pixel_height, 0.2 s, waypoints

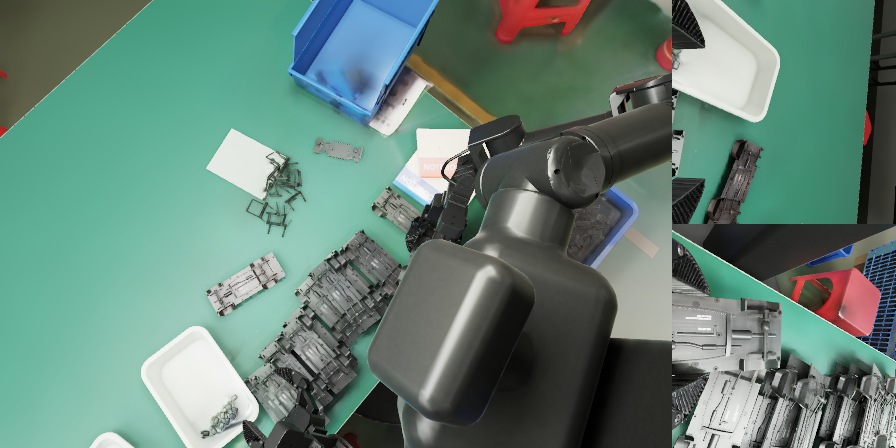R 215 1113 166, -24 78 -58, -93 -1 37, 68. L -156 1003 -136, -69 58 43, 52 -2 86, 105. Camera 1224, 0 98 21, 100 0 0

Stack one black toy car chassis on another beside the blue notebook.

R420249112500480501476
